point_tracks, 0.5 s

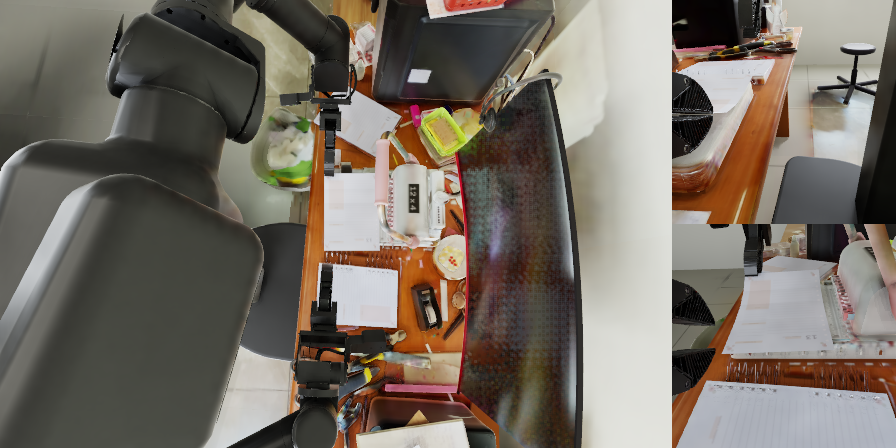R -21 115 809, 3 -67 75, -2 74 67, 20. L -18 -140 896, -3 94 33, 1 -33 95, 1. Camera 925, 0 -19 -98
0: (324.7, 314.4, 0.720)
1: (327.6, 265.9, 0.796)
2: (327.5, 276.7, 0.823)
10: (330.5, 125.1, 0.857)
11: (329.5, 171.0, 0.906)
12: (329.2, 172.4, 0.886)

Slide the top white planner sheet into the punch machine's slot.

0: (324.6, 314.4, 0.720)
1: (327.4, 266.1, 0.797)
2: (327.3, 276.5, 0.822)
10: (330.7, 122.4, 0.857)
11: (329.7, 168.1, 0.911)
12: (329.3, 170.1, 0.881)
